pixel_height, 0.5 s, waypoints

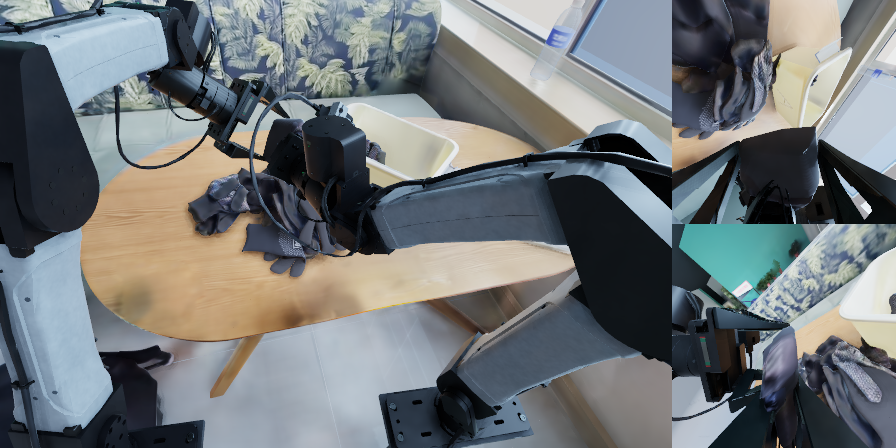R -56 331 472, -44 17 88, 72 65 24, 10. L -87 340 511, 71 66 25, 44 -69 58, 80. Camera 544, 6 74 67, 100 -8 0

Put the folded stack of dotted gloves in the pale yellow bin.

R287145213501501499490 L272137204500501499517
